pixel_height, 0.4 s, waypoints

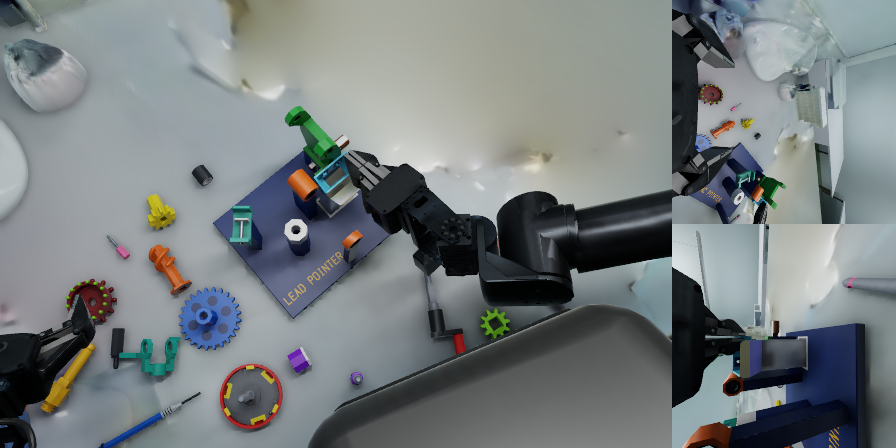R 28 766 291, -60 40 70, -76 0 -65, 3. L -339 623 73, -9 58 81, 99 1 10, 107. Camera 907, 0 97 25, 100 0 0

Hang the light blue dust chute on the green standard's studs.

R355165133499500499497
